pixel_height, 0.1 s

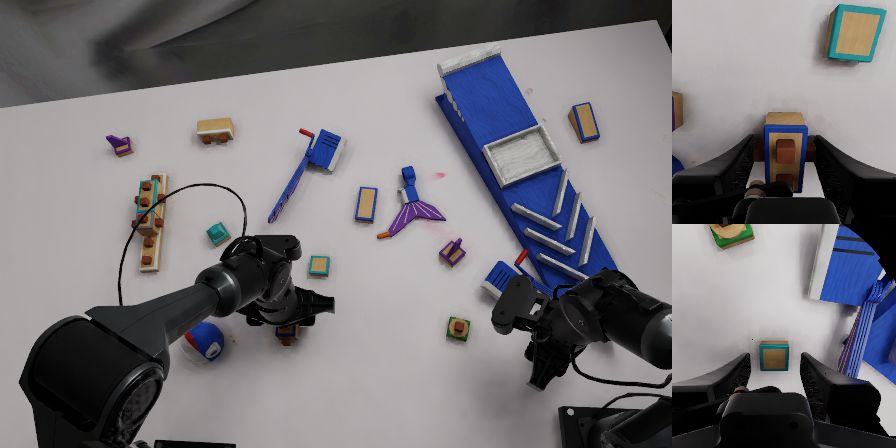R 226 802 162, -1 100 0, 55 0 84, 48. L -160 825 218, 0 100 -1, 100 0 -4, 54. Camera 843, -9 91 41, 99 10 0

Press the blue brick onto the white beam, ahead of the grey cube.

R546344041500500500500 L287316029500501501459
